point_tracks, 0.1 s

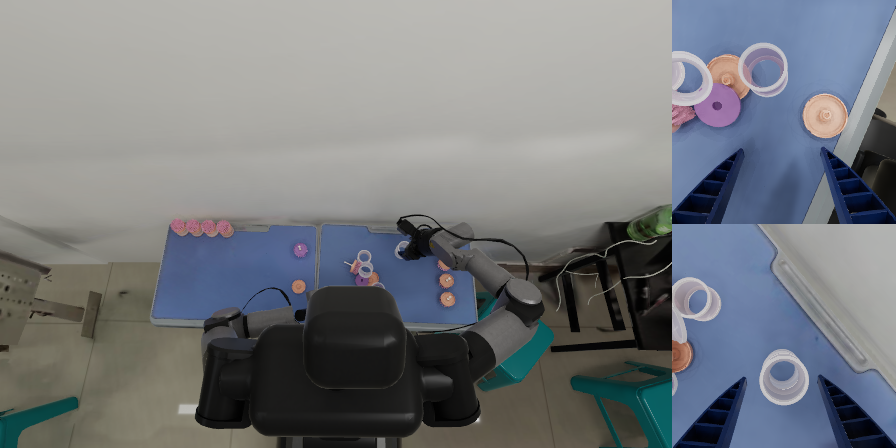R 260 82 1327, -29 10 95, 65 -71 27, 65. L 75 287 1295, 45 12 89, 40 86 -32, 71. Camera 1364, -1 -36 -93
0: (423.4, 244.9, 1.212)
1: (399.5, 254.8, 1.315)
2: (413.4, 237.9, 1.338)
10: (342.4, 306.5, 1.189)
11: (362.3, 315.6, 1.281)
12: (351.6, 292.2, 1.310)

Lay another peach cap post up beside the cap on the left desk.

0: (424.6, 244.0, 1.202)
1: (400.5, 254.0, 1.305)
2: (414.5, 237.0, 1.328)
10: (345.6, 309.9, 1.186)
11: (365.3, 319.4, 1.276)
12: (355.0, 295.5, 1.307)
